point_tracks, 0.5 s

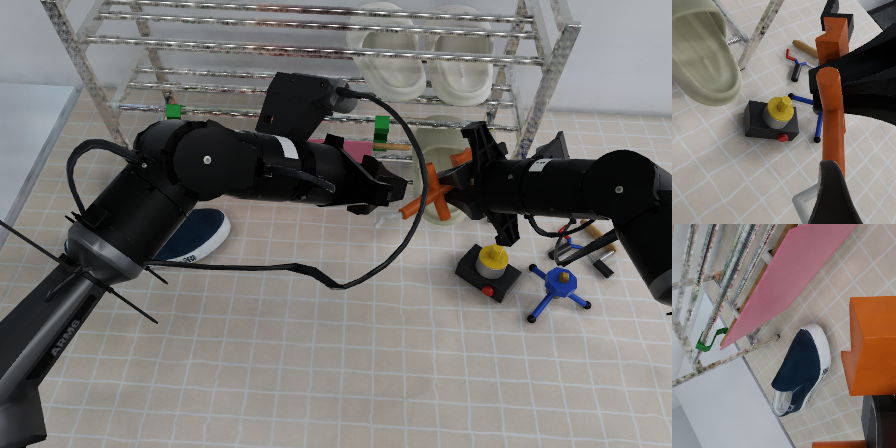R 133 -48 625, -56 -8 82, 38 86 34, 13. L 47 -44 543, 74 5 68, 63 30 -71, 37. Camera 764, 0 -58 -81
0: (531.8, 186.5, 0.526)
1: (441.3, 172.3, 0.620)
2: (449.6, 196.7, 0.631)
10: (289.6, 168.9, 0.462)
11: (400.0, 189.3, 0.522)
12: (362.2, 176.0, 0.563)

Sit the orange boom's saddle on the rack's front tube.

0: (532.5, 175.5, 0.518)
1: (441.5, 162.0, 0.611)
2: (446.1, 176.8, 0.619)
10: (289.5, 169.0, 0.462)
11: (400.2, 189.3, 0.522)
12: (362.0, 175.9, 0.563)
